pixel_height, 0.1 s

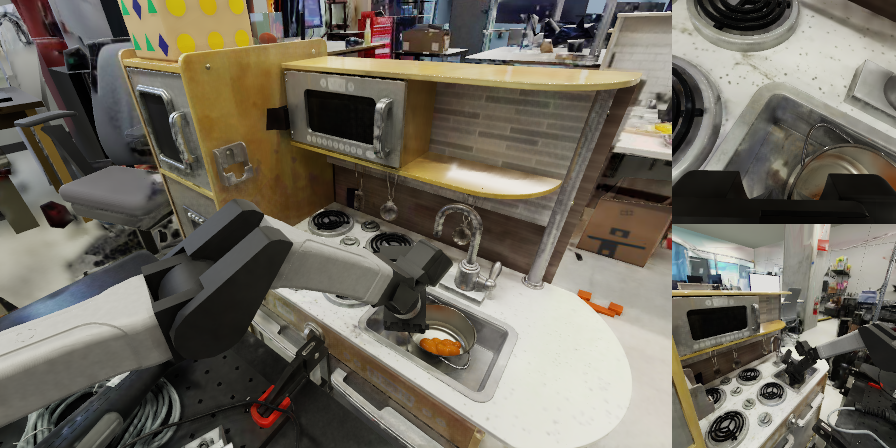R 123 540 436, 23 77 59, 97 -11 -23, 24. Camera 575, -2 54 84, 100 4 0

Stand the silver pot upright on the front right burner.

R407329035500500500489
